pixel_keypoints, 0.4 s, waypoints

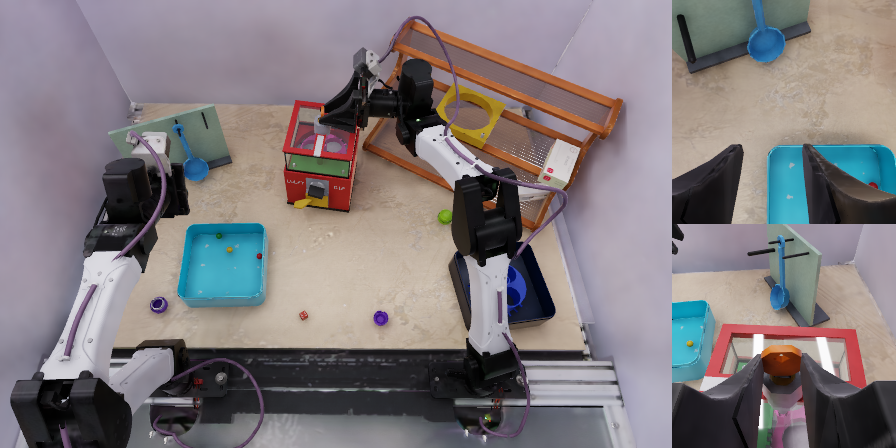R -23 -235 929, -100 -6 1, 6 -87 49, 27. L -328 -66 881, -4 -51 86, 100 0 5, 45. Camera 963, 2 -48 -88

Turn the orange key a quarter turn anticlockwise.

R545326510490338506489327492 L318496500353451500323451500
